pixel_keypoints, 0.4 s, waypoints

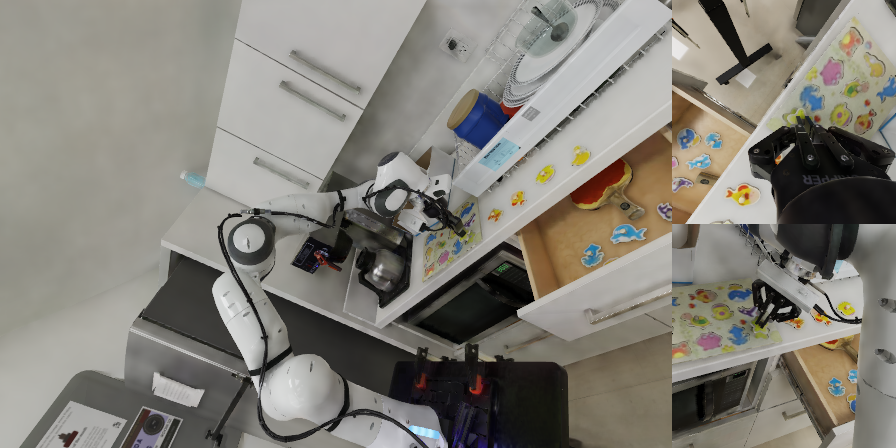R 389 26 1022, 71 61 35, -23 -27 94, 12. Camera 567, -89 -43 -16

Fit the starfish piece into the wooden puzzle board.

R602478496627515502623512491
